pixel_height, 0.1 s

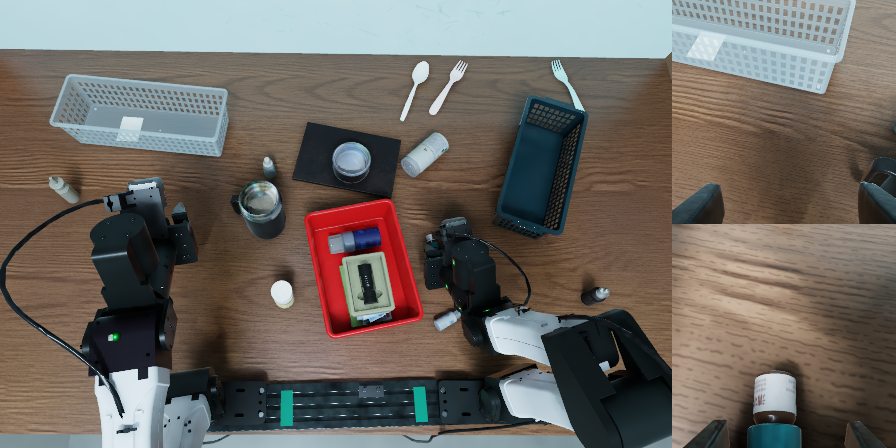R 215 870 285, -15 64 75, 98 2 18, 42. L -248 650 264, -15 53 83, 99 1 17, 50. Camera 891, 2 93 36, 100 -2 0

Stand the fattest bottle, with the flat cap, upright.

R434246016500498498499 L164213241500500500499
